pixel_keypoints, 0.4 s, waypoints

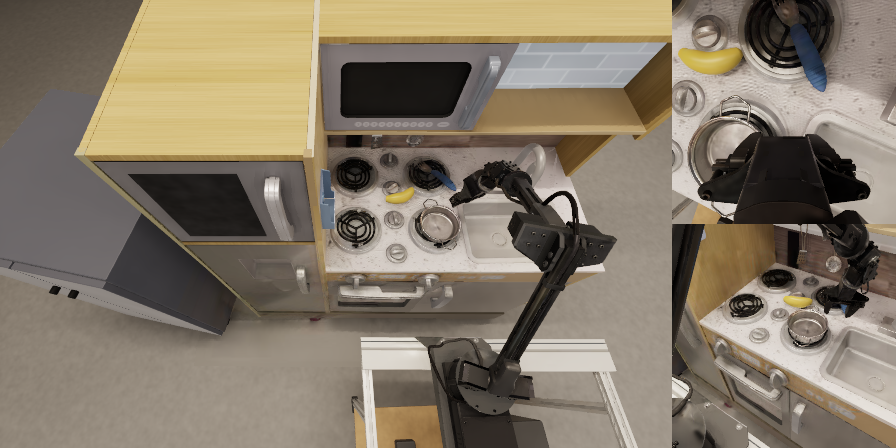R 310 -60 795, -20 26 95, 91 -30 27, 39. Camera 767, 0 -44 -90

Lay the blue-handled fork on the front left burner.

R659418563615445552631423555
